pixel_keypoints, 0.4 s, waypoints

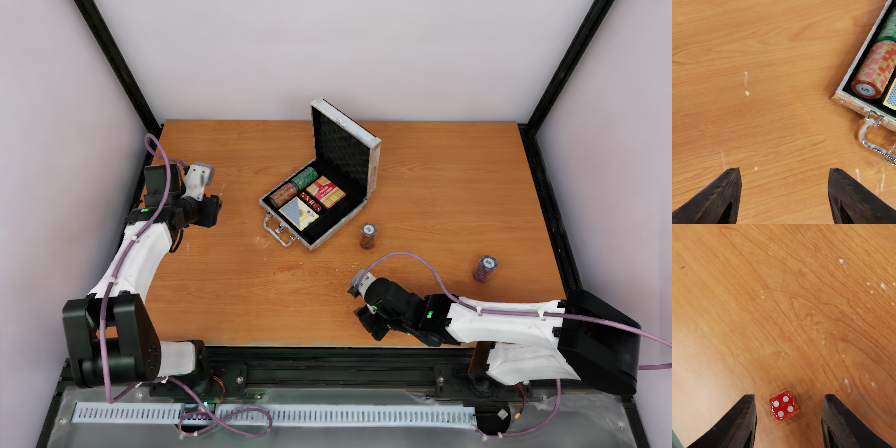R 63 188 940, -47 5 88, 66 -64 39, 33. L -297 -50 968, 15 -20 97, 97 20 -11, 46. Camera 952, -1 -52 -85

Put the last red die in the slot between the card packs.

R562627522520644506531611514 L347481500387472500360464500
